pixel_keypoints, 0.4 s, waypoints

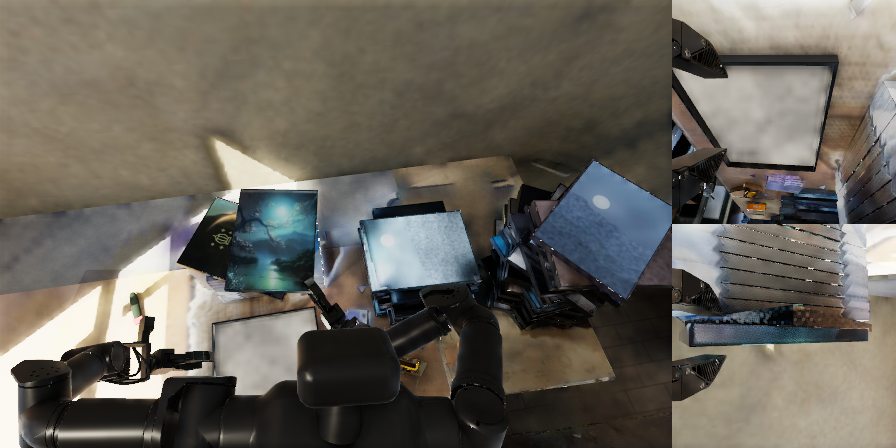R -90 174 1160, -60 -71 38, 1 -48 -87, 42. L -396 420 1181, 73 21 65, 66 -46 -59, 75. Camera 1349, 1 -48 -88

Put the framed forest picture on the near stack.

R492629502469584487468580519 L333705500381696498364710502
